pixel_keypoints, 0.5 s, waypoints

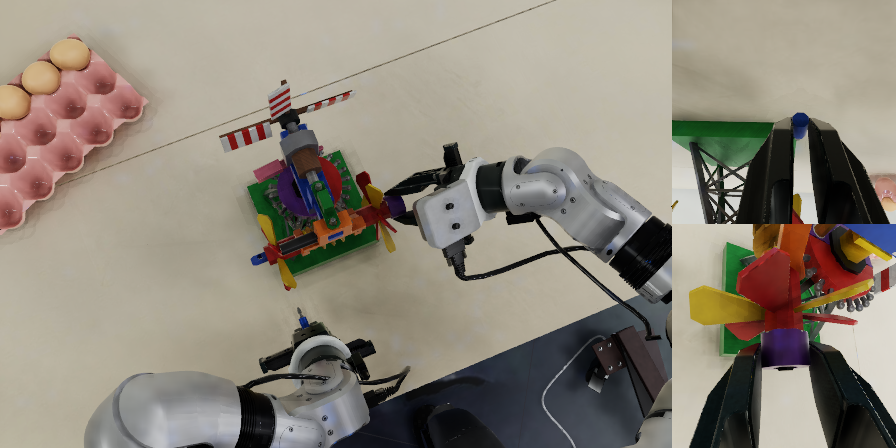R 67 -21 755, -79 13 59, -33 -91 -25, 24. L -32 121 784, -18 -20 96, -92 37 -10, 8. Camera 829, 0 -28 -96

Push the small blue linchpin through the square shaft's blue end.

R665444500565483496559458504 L450683389457669414469647410
